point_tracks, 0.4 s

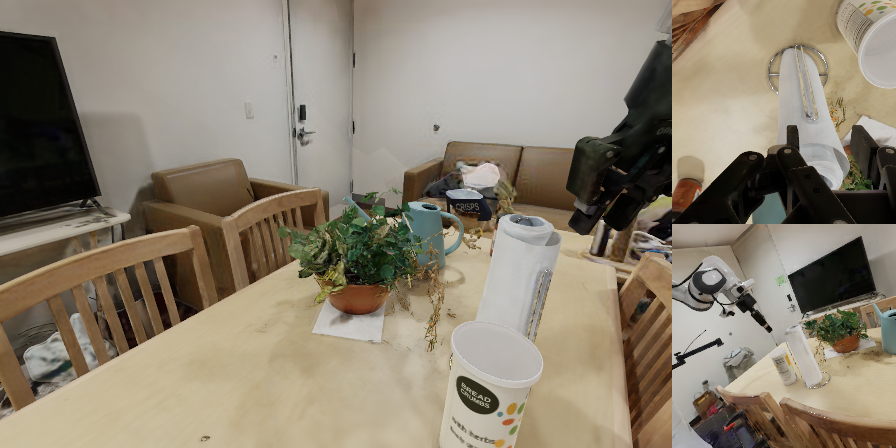R 282 -3 344, -4 80 60, -98 8 -17, 43. Camera 443, -1 -93 -36
0: (676.7, 105.9, 0.272)
1: (626.2, 218.7, 0.349)
2: (576.1, 223.5, 0.338)

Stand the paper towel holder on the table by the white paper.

0: (646.5, 123.7, 0.291)
1: (605.1, 226.9, 0.368)
2: (555.7, 231.1, 0.358)
